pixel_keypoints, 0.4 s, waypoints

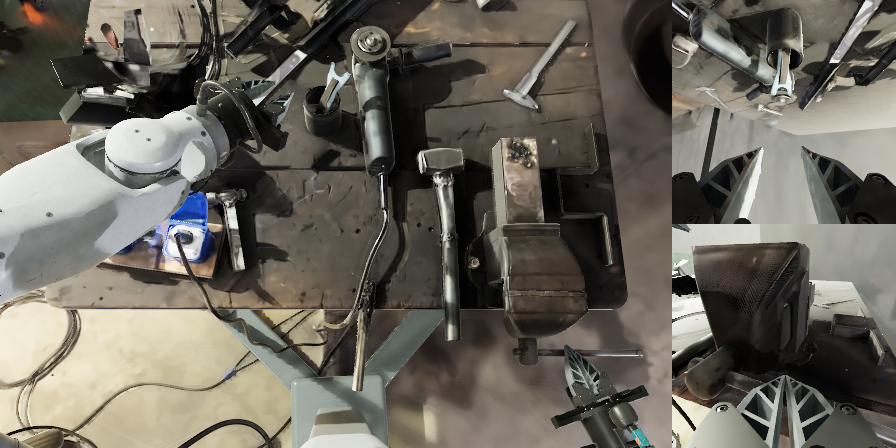R 361 199 800, -29 -82 49, 95 -29 7, 0. L -77 -192 722, 53 -52 67, -81 -56 20, 31. Camera 888, 0 -26 -97

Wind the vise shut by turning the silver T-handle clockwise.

R764805534718694531729688531 L388346500430281501460311499
